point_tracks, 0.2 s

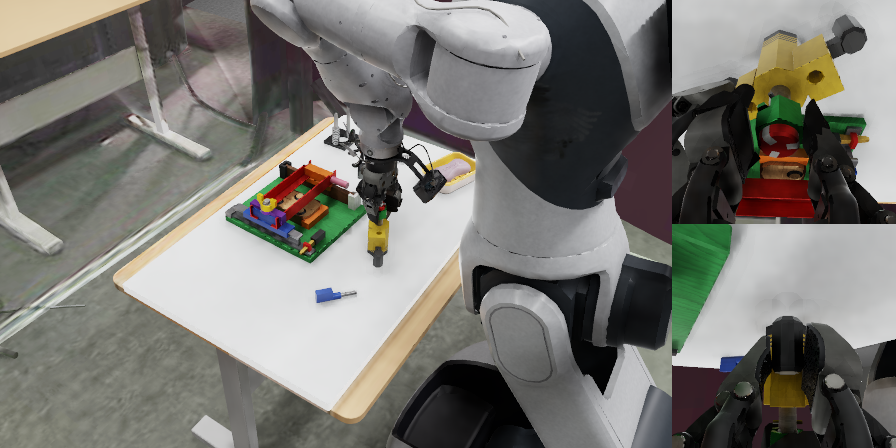R 90 -13 1342, -3 99 17, 100 4 -4, 21. L 86 -23 1253, 3 77 64, -53 56 -64, 30. Camera 883, 0 -77 -64
0: (380.2, 161.7, 1.322)
1: (368.3, 217.6, 1.343)
2: (387.7, 218.3, 1.341)
10: (379.8, 162.5, 1.176)
11: (372.9, 219.3, 1.237)
12: (385.1, 205.6, 1.269)

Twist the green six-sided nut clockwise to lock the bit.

0: (380.2, 161.7, 1.322)
1: (373.3, 217.7, 1.343)
2: (382.6, 218.1, 1.342)
10: (379.8, 162.5, 1.176)
11: (376.7, 215.1, 1.247)
12: (381.5, 209.7, 1.259)
